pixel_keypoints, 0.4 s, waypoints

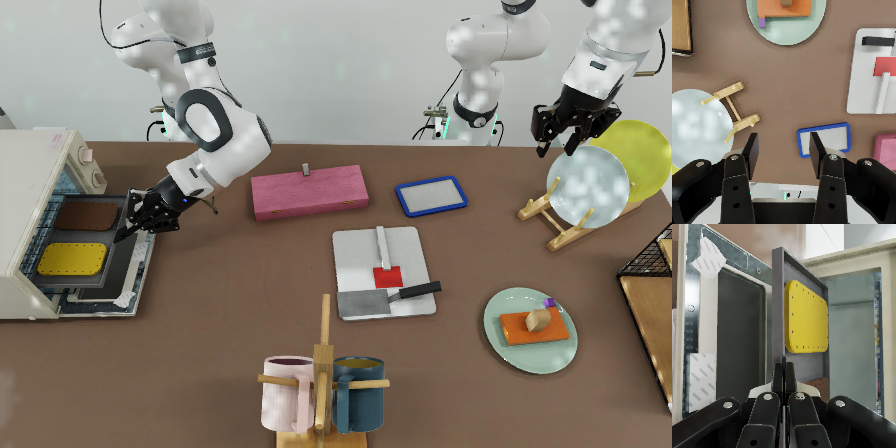R -417 14 930, -81 57 12, -47 -51 -72, 4. L 388 -132 824, -3 59 80, -99 6 -8, 50. Camera 894, 3 -59 -81

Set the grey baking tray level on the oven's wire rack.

R299450502260507503253500508 L749306500698390500737388500
